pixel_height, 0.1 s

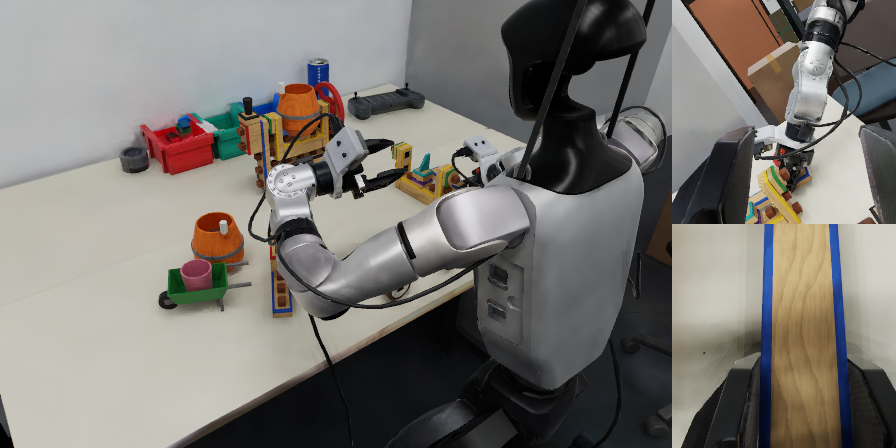R 274 614 1015, -38 70 60, 85 1 53, 32. L 88 400 760, 93 -9 36, 35 53 -77, 45. Camera 625, 0 57 82, 100 0 0

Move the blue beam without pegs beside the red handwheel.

R467194007499499499514 L394158225500500500501
